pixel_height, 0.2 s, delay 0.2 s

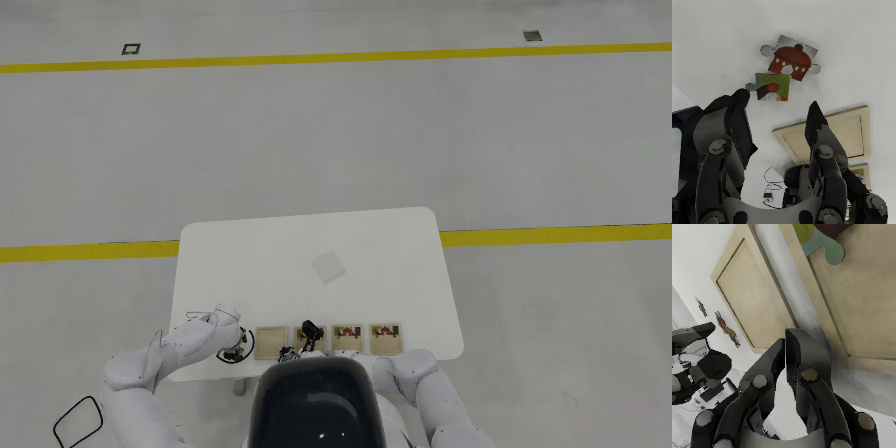R -194 1433 324, -57 73 38, 61 68 -40, 0. L -335 1413 338, 0 100 -2, 35 2 94, 43. Camera 1445, -1 87 50, 100 1 0

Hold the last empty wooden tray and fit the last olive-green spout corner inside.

R283354012500500500500 L235351034500507501501
